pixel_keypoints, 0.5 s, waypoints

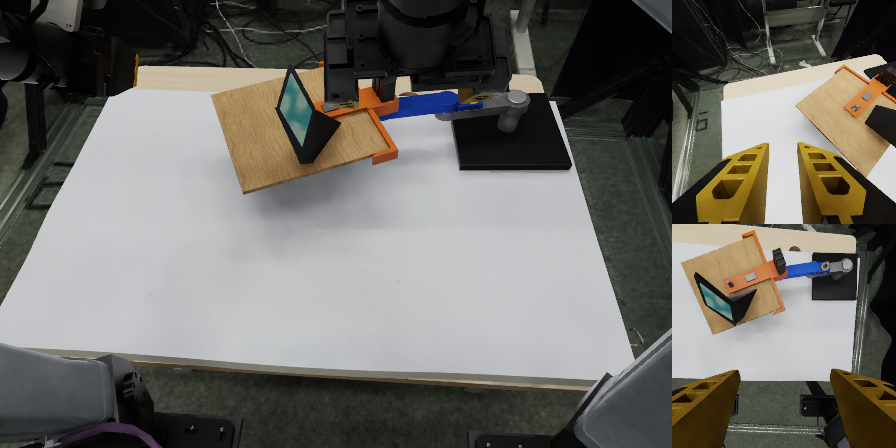R 64 -116 414, 8 21 97, 100 -4 -7, 85. L -253 -182 545, 26 -20 94, 95 24 -21, 23. Camera 556, -3 -58 -81

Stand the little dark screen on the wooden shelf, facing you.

R602148449509295457638287473 L191242500300269499264259501
